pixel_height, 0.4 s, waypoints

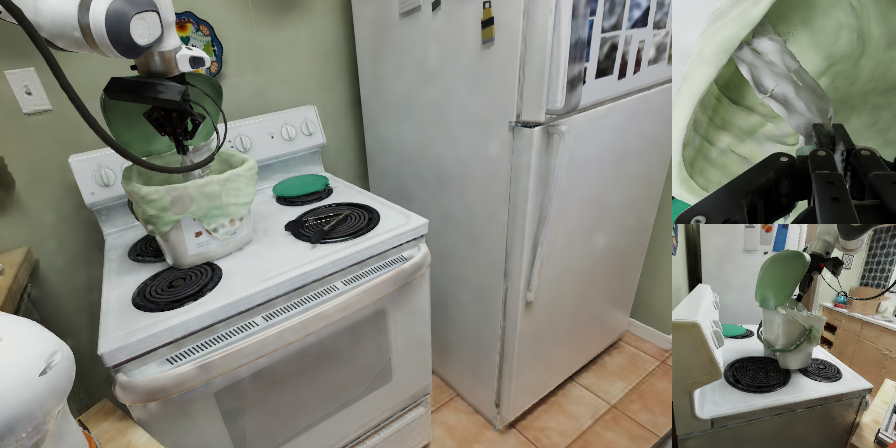R -366 163 820, -18 95 27, -96 -22 15, 9. Camera 434, -6 43 90, 99 13 0

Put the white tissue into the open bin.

R191175203500503494491
